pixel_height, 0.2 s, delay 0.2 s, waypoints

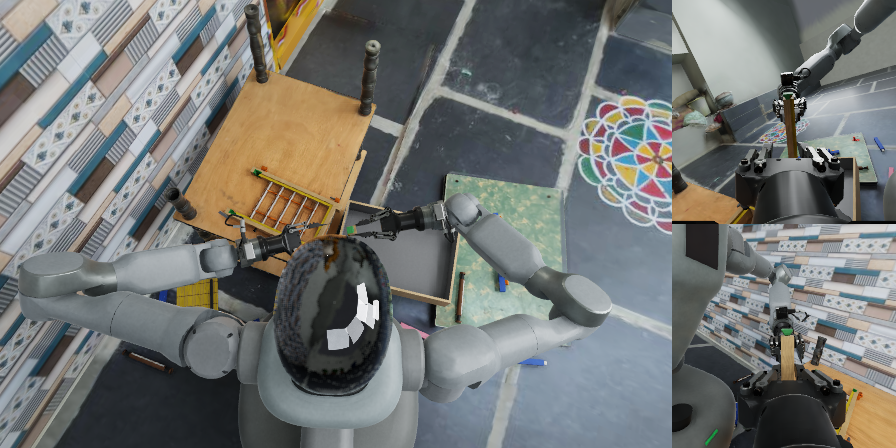R 63 1014 374, -98 11 -16, -18 -27 94, 20. L -6 1030 376, 94 13 30, 24 34 -91, 39. Camera 1533, 2 93 36, 100 -2 0

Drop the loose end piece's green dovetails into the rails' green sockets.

R348229529505495501480 L328232502500500500501
